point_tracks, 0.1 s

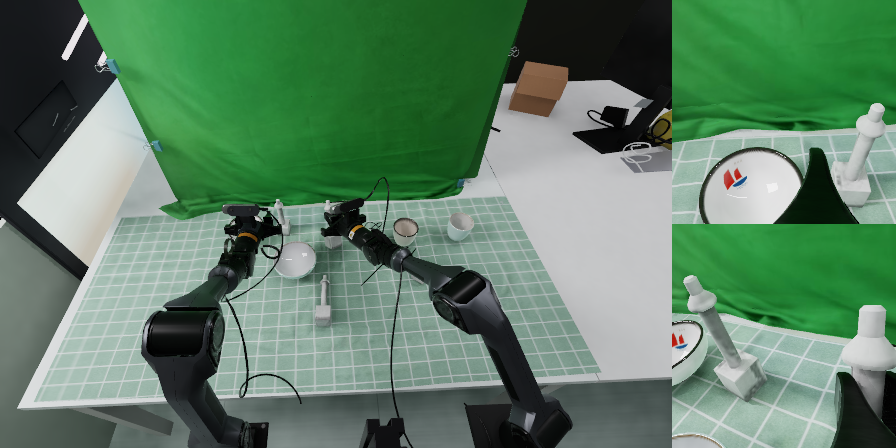R -16 -25 987, -55 -38 74, 83 -30 47, 16. L -212 -23 910, 2 -50 87, 100 0 -2, 45. Camera 855, -2 -63 -77
0: (354.6, 231.6, 0.898)
1: (325.7, 217.2, 0.979)
2: (335.7, 213.9, 0.995)
10: (248.6, 239.2, 0.806)
11: (271.1, 215.7, 0.909)
12: (247.6, 215.8, 0.910)

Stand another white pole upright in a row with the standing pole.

0: (350.6, 229.7, 0.912)
1: (322.0, 208.7, 0.977)
2: (330.2, 205.0, 0.990)
10: (248.6, 239.1, 0.806)
11: (271.1, 215.7, 0.909)
12: (247.7, 215.7, 0.910)
